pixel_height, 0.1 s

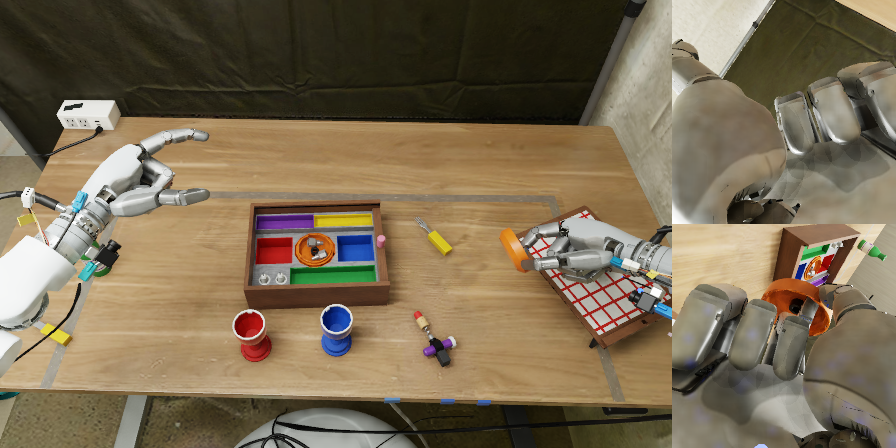R 292 658 414, -84 50 -19, -9 -48 -87, 3, tips -56 -159 221, -54 -169 222, -31 -147 129, -10 -149 125, 9 -156 118. L -185 510 463, 96 26 13, -15 6 99, 95, tips -64 112 217, -67 226 217, -20 149 122, 1 151 118, 20 157 110. Camera 889, 0 80 59, 100 0 0

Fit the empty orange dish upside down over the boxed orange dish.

R507255244498500511497 L214177375508503508501t500500500m500500500
